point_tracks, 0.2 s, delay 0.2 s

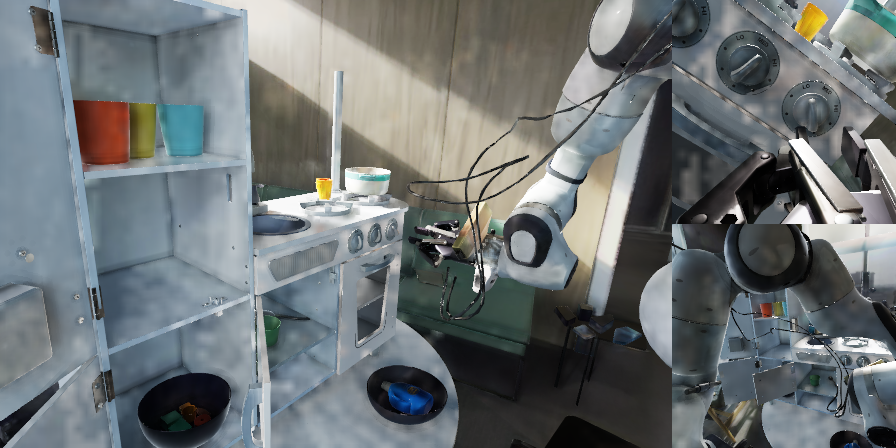R 199 28 975, -75 -21 63, 56 -70 44, 31. Camera 677, 4 -96 -26
0: (462.1, 247.1, 0.899)
1: (411.2, 242.8, 0.964)
2: (420.8, 228.2, 0.986)

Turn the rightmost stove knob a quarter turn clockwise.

0: (451.1, 244.6, 0.915)
1: (401.7, 240.5, 0.979)
2: (411.4, 226.2, 1.001)
